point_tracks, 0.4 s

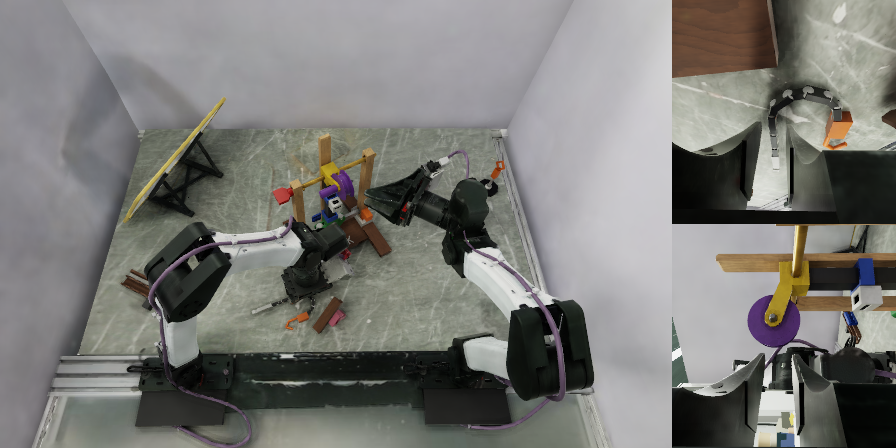R 75 -57 828, -86 -44 25, -1 51 86, 26. L -102 175 997, -1 51 86, 39 80 -46, 24. Camera 963, 1 -51 -86
0: (426.6, 221.9, 0.798)
1: (373.6, 189.6, 0.808)
2: (371.6, 202.4, 0.848)
10: (290.3, 276.0, 0.894)
11: (297.5, 303.2, 0.987)
12: (291.4, 287.6, 1.007)

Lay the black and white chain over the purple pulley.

0: (426.5, 222.0, 0.798)
1: (373.6, 189.5, 0.808)
2: (371.5, 202.5, 0.848)
10: (291.0, 276.7, 0.896)
11: (298.5, 303.6, 0.990)
12: (292.3, 287.9, 1.010)
